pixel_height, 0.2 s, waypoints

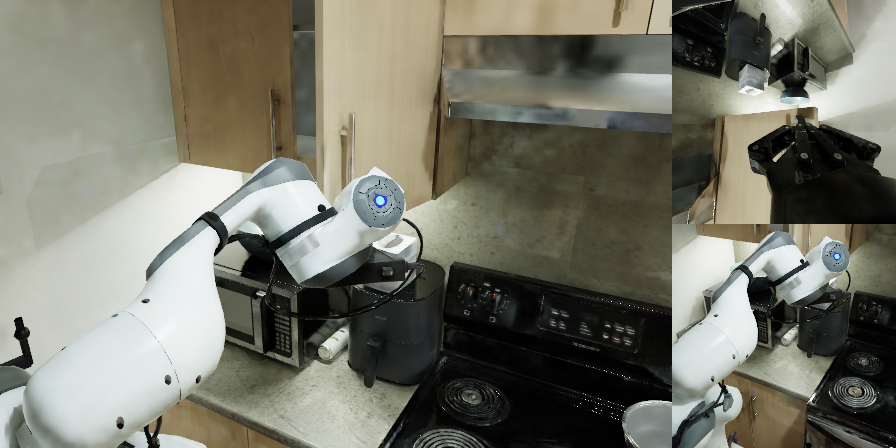R 3 350 894, -14 48 87, -98 2 -18, 0. Camera 965, 0 35 94, 100 0 0

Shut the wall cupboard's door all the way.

R310227611501506503500
